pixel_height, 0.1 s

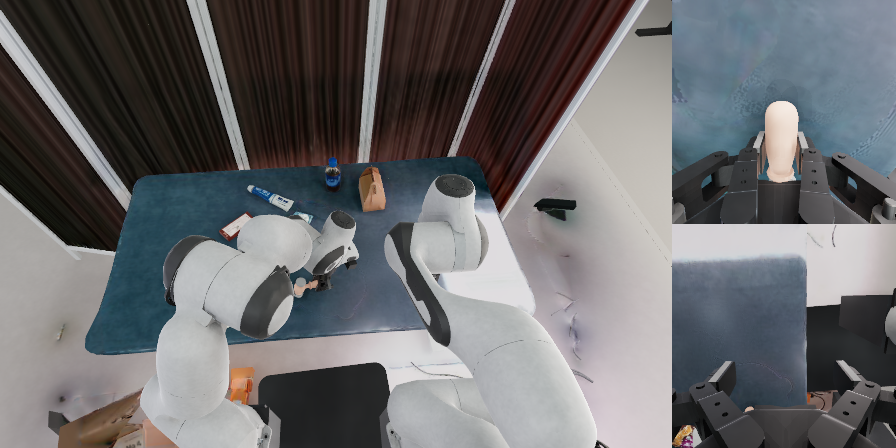R 220 847 440, 1 100 1, 5 0 -100, 85. L -60 1112 519, -24 96 -10, 36 -1 -93, 26. Camera 1151, 0 83 56, 100 0 0

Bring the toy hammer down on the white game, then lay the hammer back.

L318284031501500501474
